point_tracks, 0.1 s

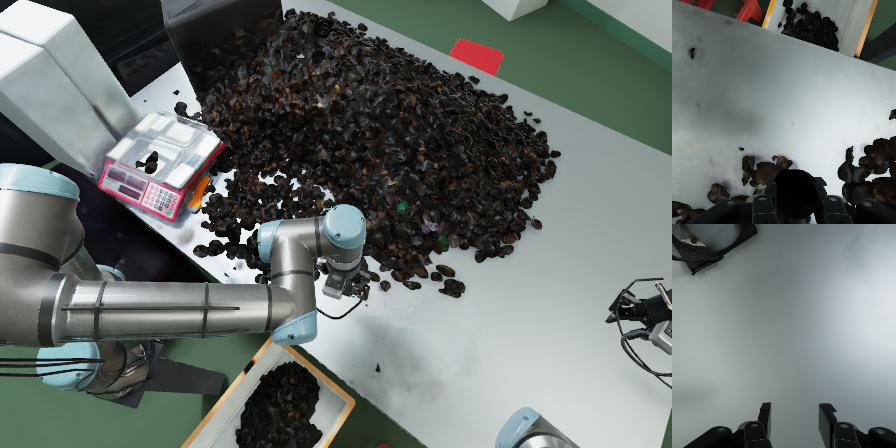R 622 222 760, 0 45 89, -69 -65 33, 42. L 17 141 887, 0 45 89, -94 -29 15, 31. Camera 1018, 0 -45 -89
0: (669.4, 314.2, 0.653)
1: (636.2, 337.1, 0.750)
2: (608.9, 315.7, 0.770)
10: (343.6, 262.9, 0.780)
11: (333.0, 276.4, 0.891)
12: (352.1, 282.7, 0.883)

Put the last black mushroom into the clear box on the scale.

0: (669.4, 314.3, 0.653)
1: (636.1, 337.0, 0.750)
2: (609.0, 315.8, 0.770)
10: (302.6, 232.9, 0.792)
11: (297.5, 249.9, 0.902)
12: (315.5, 255.9, 0.895)
